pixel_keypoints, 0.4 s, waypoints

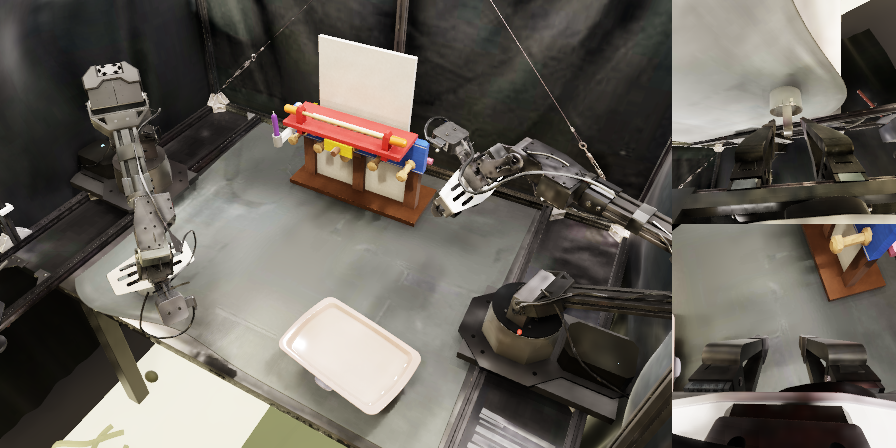R 196 -32 983, -39 32 86, 71 -49 50, 29. L -376 98 1058, -36 26 90, -81 40 -44, 32. Camera 855, 0 -74 -68

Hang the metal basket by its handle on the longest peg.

R645438500595485498613464501 L316558505302582506325567503
